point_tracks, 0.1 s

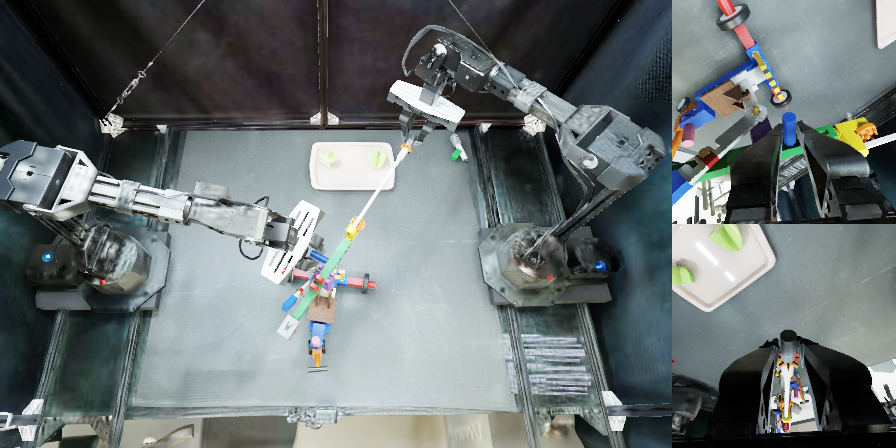R 161 -177 906, -14 58 80, 84 49 -22, 14. L -36 64 832, 34 25 90, 48 -88 6, 12. Camera 974, 2 -41 -91
0: (428.0, 96.0, 0.810)
1: (403.8, 138.6, 0.910)
2: (417.6, 145.6, 0.903)
10: (290.9, 243.4, 0.724)
11: (321.5, 249.1, 0.833)
12: (313.9, 263.3, 0.831)

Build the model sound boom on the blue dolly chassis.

0: (425.1, 99.5, 0.807)
1: (404.1, 143.3, 0.905)
2: (412.3, 147.5, 0.900)
10: (291.0, 243.2, 0.724)
11: (320.2, 251.6, 0.833)
12: (315.4, 260.5, 0.831)
